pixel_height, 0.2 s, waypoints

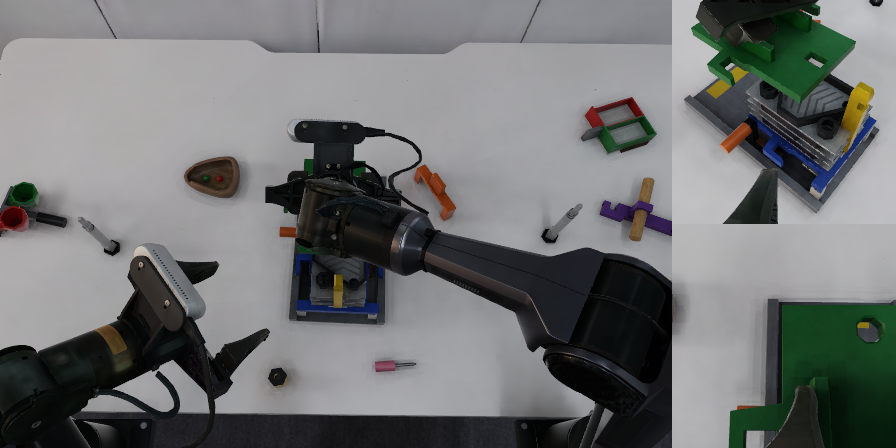R -2 664 328, 1 84 54, 100 1 -3, 62. L -117 599 152, 64 58 50, 63 -3 -78, 93. Camera 858, 0 92 38, 100 0 0

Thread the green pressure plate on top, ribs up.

R337199200502501500459 L231304259500500500501
